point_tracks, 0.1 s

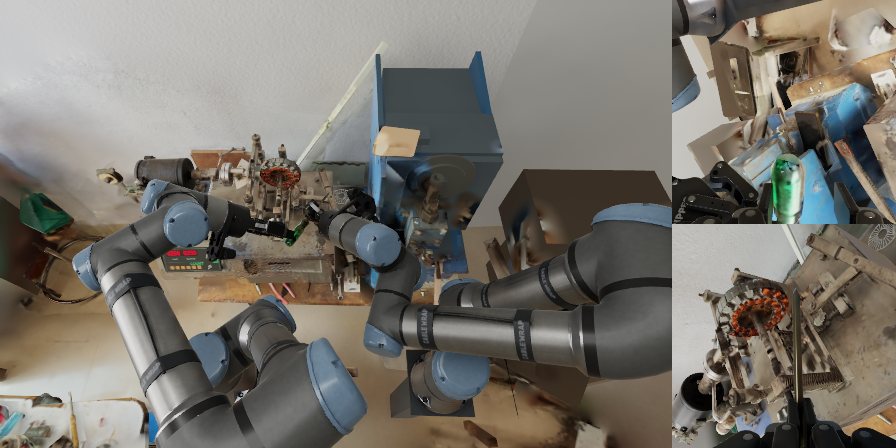R -64 -21 934, -48 -20 85, 55 70 47, 6. L -127 26 903, 76 25 60, -62 -3 78, 45. Camera 1244, -2 -52 -85
0: (333.3, 225.3, 0.831)
1: (308.4, 212.4, 0.928)
2: (314.2, 219.5, 0.940)
10: (241.2, 222.2, 0.830)
11: (278.8, 233.8, 0.928)
12: (292.0, 235.1, 0.877)

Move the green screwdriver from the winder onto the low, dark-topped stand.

0: (358.1, 229.3, 0.773)
1: (331.9, 219.6, 0.876)
2: (337.1, 225.4, 0.884)
10: (223.4, 204.1, 0.794)
11: (260.2, 216.5, 0.900)
12: (276.3, 211.7, 0.857)
